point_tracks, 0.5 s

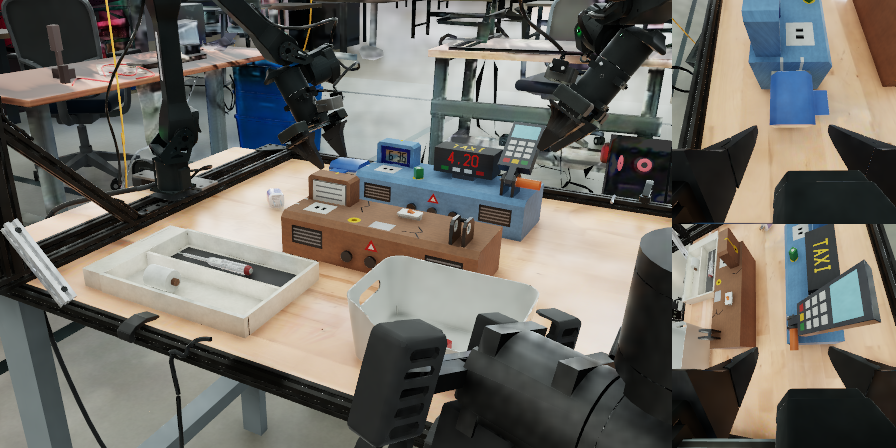R 342 -126 990, -53 76 39, 52 -7 85, 79. L -10 -132 1258, 47 88 3, -53 32 -78, 79. Camera 426, -1 -92 -38
0: (604.7, 80.9, 0.944)
1: (544.4, 143.4, 0.948)
2: (558.8, 146.0, 1.032)
10: (302.7, 105.4, 1.253)
11: (317.4, 164.2, 1.219)
12: (344.0, 152.7, 1.296)

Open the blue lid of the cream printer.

0: (604.6, 80.8, 0.944)
1: (544.2, 143.3, 0.948)
2: (558.8, 145.9, 1.032)
10: (302.4, 90.3, 1.242)
11: (317.1, 149.4, 1.207)
12: (344.3, 138.4, 1.285)
